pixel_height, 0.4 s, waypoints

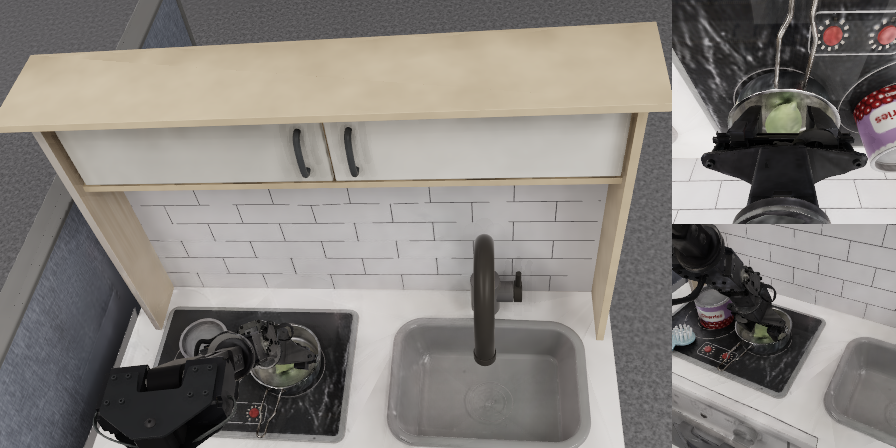R -206 877 527, 6 90 44, -99 0 14, 41. Camera 902, -12 75 65, 99 16 0

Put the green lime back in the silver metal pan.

R275340081499499500511
